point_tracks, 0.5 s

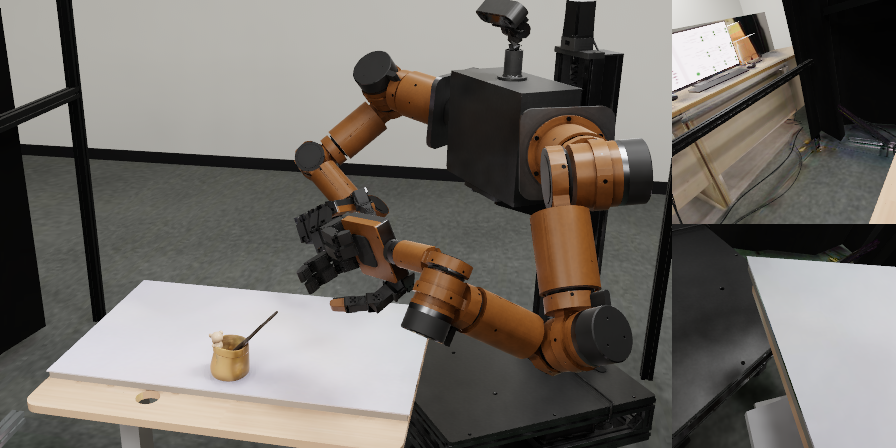R 33 63 2002, 45 81 -37, 88 -33 35, 66, tips -96 -70 152, -115 -139 154, -91 -158 152, -37 -90 42, -19 -109 35. L -25 135 1572, -72 66 -21, -66 -58 47, 62, tips -97 72 151, -111 135 154, -87 154 152, -37 91 42, -19 109 34. Camera 905, 0 -94 -34
0: (327.8, 210.4, 2.047)
1: (334.1, 255.0, 1.987)
2: (364.3, 243.3, 2.017)
3: (-0.096, -0.070, 0.152)
4: (-0.115, -0.139, 0.154)
5: (-0.091, -0.158, 0.152)
6: (-0.037, -0.090, 0.042)
7: (-0.019, -0.109, 0.035)
10: (367.2, 252.3, 1.597)
11: (309.7, 280.2, 1.591)
12: (337.2, 306.3, 1.552)
13: (-0.097, 0.072, 0.151)
14: (-0.111, 0.135, 0.154)
15: (-0.087, 0.154, 0.152)
16: (-0.037, 0.091, 0.042)
17: (-0.019, 0.109, 0.034)

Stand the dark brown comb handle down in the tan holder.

0: (327.7, 210.5, 2.047)
1: (334.3, 255.0, 1.987)
2: (364.1, 243.4, 2.017)
5: (-0.091, -0.159, 0.152)
6: (-0.037, -0.090, 0.043)
10: (369.4, 253.8, 1.588)
11: (311.7, 281.9, 1.582)
12: (339.3, 308.0, 1.544)
14: (-0.111, 0.136, 0.154)
15: (-0.088, 0.155, 0.152)
